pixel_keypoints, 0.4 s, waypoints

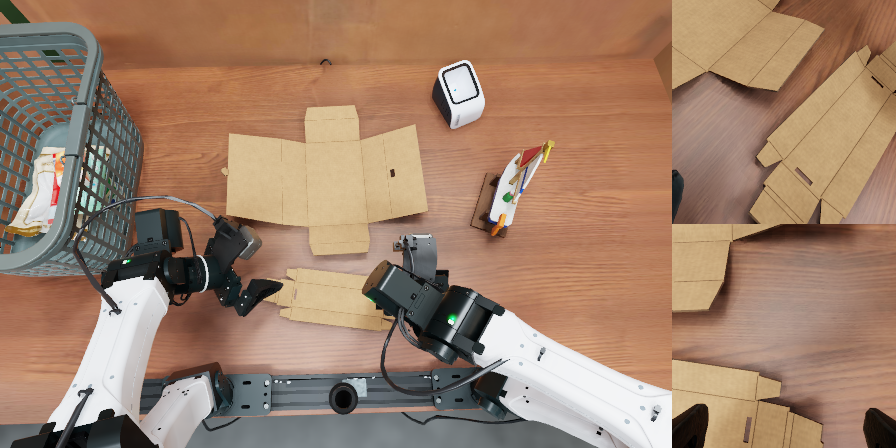R 125 100 699, -2 -16 99, 100 0 2, 72. L -133 78 693, 73 -3 68, 54 64 -55, 97. Camera 793, 0 -33 -95

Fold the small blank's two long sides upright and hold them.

R536593541506600532551608528 L401521558452607513456531537
